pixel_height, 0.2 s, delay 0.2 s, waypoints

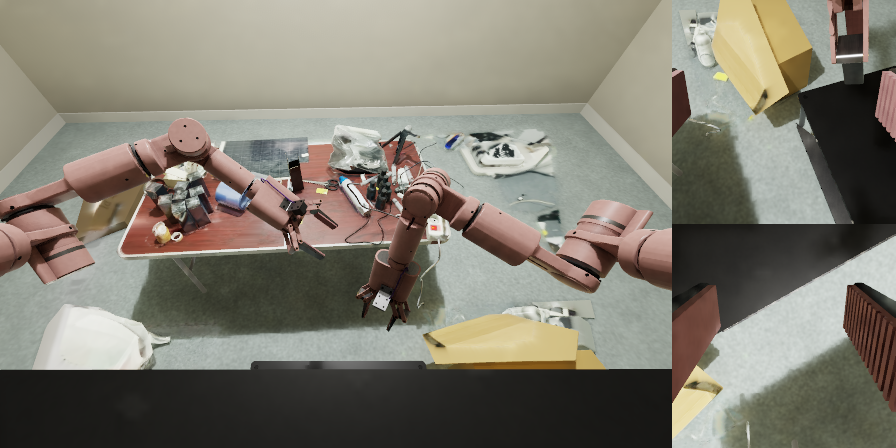R 92 673 235, -13 96 -25, -87 1 48, 55. L -19 539 361, 77 59 -26, -32 0 -95, 78. Base. Camera 868, -1 79 61, 100 1 0

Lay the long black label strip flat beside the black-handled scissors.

R377319195499500500499 L329242329500499501499 B519506507
